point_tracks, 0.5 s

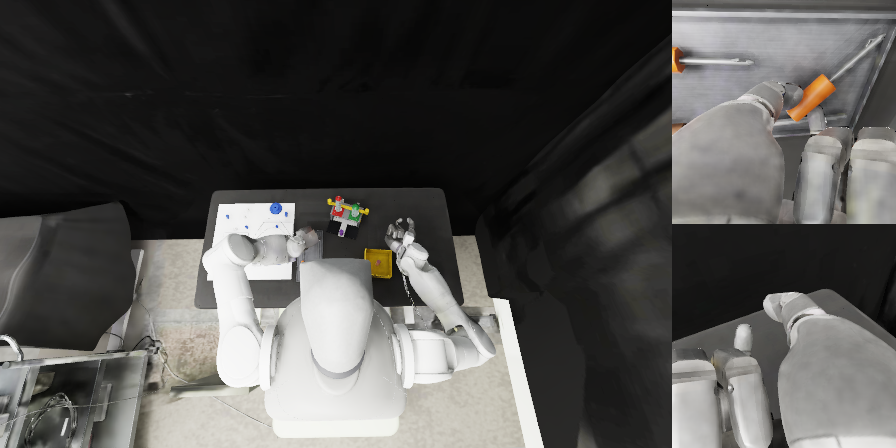R 288 -19 1159, 27 -91 32, 72 -3 -69, 24, tips -40 -79 197, -37 -108 195, -19 -77 100, 0 -79 94, 19 -84 81. L -119 88 1309, -13 14 98, 69 -70 19, 13, tips -39 87 192, -38 108 194, -17 76 101, 2 78 95, 22 81 85. Camera 1268, -1 -37 -93
0: (399.0, 246.3, 1.120)
1: (400.0, 219.8, 1.174)
2: (409.4, 219.3, 1.144)
3: (-0.040, -0.079, 0.197)
4: (-0.037, -0.108, 0.195)
5: (-0.019, -0.077, 0.100)
6: (0.000, -0.079, 0.094)
7: (0.019, -0.084, 0.081)
10: (312.1, 240.4, 1.191)
11: (313.4, 240.1, 1.312)
12: (308.5, 245.1, 1.305)
13: (-0.039, 0.087, 0.192)
14: (-0.038, 0.108, 0.194)
15: (-0.017, 0.076, 0.101)
16: (0.002, 0.078, 0.095)
17: (0.022, 0.081, 0.085)

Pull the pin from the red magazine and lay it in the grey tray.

0: (399.0, 246.3, 1.120)
1: (399.7, 219.8, 1.175)
2: (409.6, 219.3, 1.143)
10: (312.5, 240.9, 1.196)
11: (314.7, 239.7, 1.318)
12: (308.1, 246.4, 1.310)
